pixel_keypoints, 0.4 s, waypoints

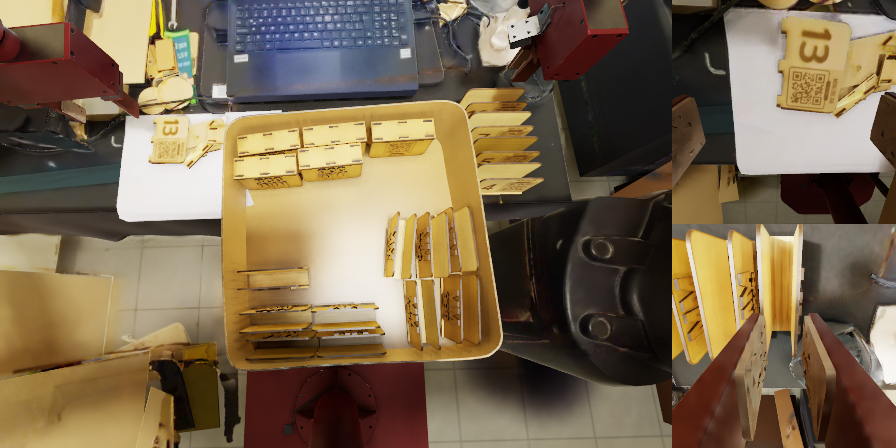R 279 -234 481, 0 22 98, -3 -98 22, 15. L -342 -169 473, 3 12 99, 100 -9 -2, 74. Base. Head 0 78. Camera 558, 0 -21 -98

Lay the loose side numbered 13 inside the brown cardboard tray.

R839139277744285336739254336 L255261680340333628289335640 B500500497
